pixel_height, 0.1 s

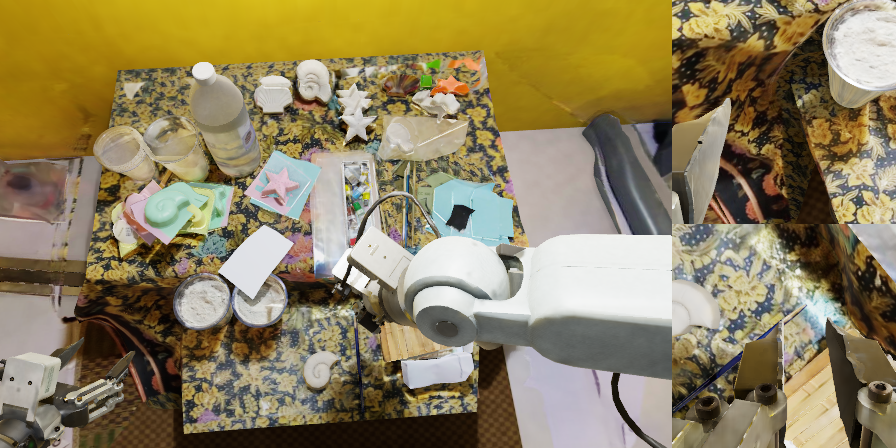R 35 685 133, -26 96 15, 57 2 82, 18. L -319 622 55, 13 74 66, 98 0 -20, 74. Camera 858, 0 93 36, 100 0 0

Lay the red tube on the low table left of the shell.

R362271176501465499501 L105349236500500500501
